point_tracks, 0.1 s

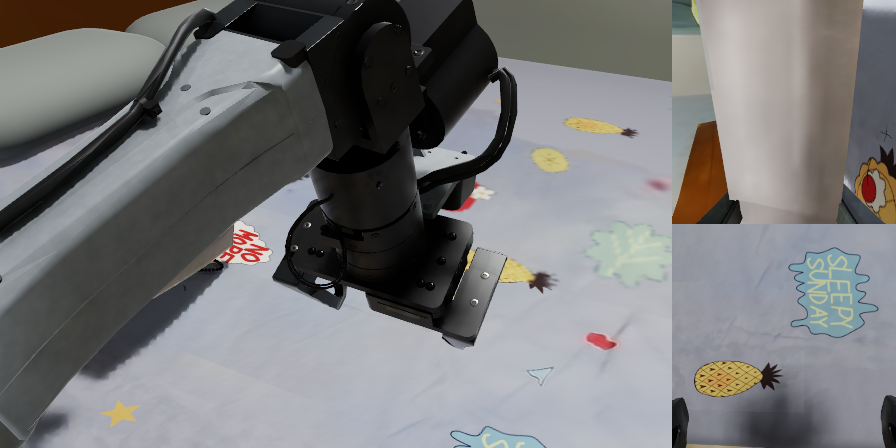R 45 64 503, 19 58 79, 89 25 -39, 96. L -345 77 833, 37 -27 89, -9 94 32, 38. Camera 852, 0 -87 -49
0: (373.3, 213.9, 0.408)
1: (327.6, 288.6, 0.526)
2: (473.7, 335.4, 0.480)
10: (-31.0, 327.5, 0.726)
11: (53.6, 308.9, 0.842)
12: (51.5, 265.8, 0.824)

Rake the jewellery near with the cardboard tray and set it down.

0: (373.1, 213.9, 0.408)
1: (326.6, 288.4, 0.527)
2: (474.9, 335.8, 0.480)
10: (-10.2, 286.0, 0.727)
11: (72.3, 252.6, 0.834)
12: (70.6, 237.6, 0.826)
